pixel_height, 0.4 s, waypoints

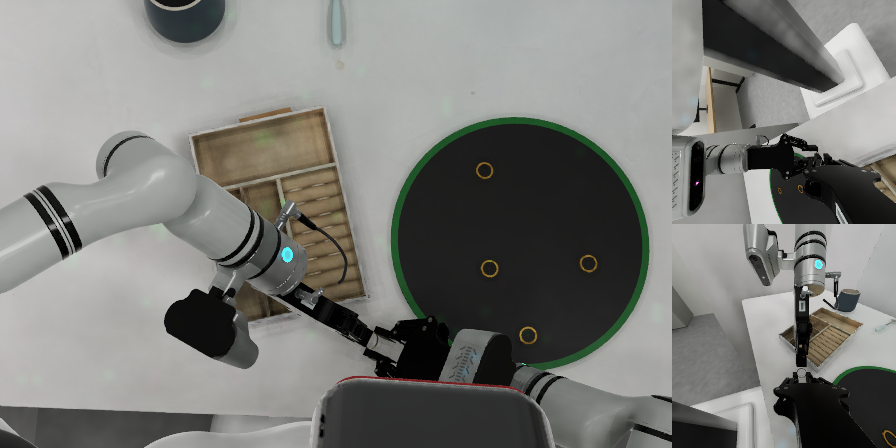R 48 1014 76, -65 70 31, 43 0 90, 18. L 21 999 88, 61 73 -30, -64 68 35, 10. Camera 1067, 0 98 20, 100 0 0

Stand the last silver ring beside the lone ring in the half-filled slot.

R383345052500500500495 L362334063498497499501
